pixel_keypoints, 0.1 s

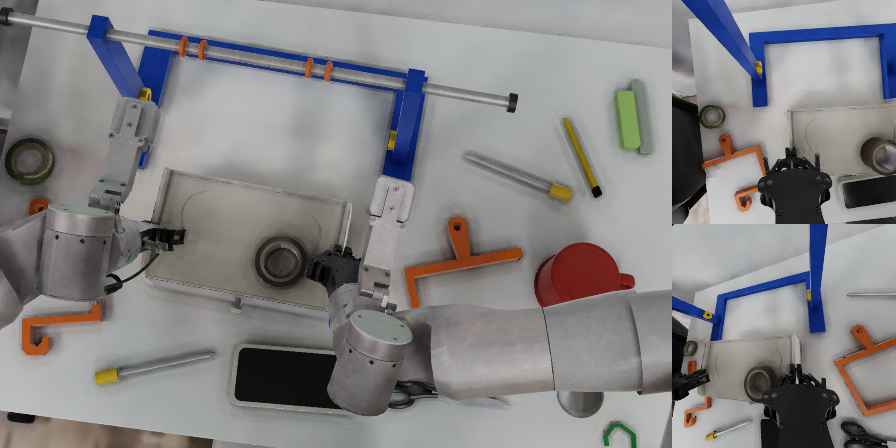R 7 38 1037, -9 -37 93, 95 24 19, 5. L -225 6 1047, 5 -9 100, 98 17 -4, 3. Camera 1100, 0 -26 -97

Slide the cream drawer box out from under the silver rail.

R516619497497548498513553497 L286528498324514498309510498
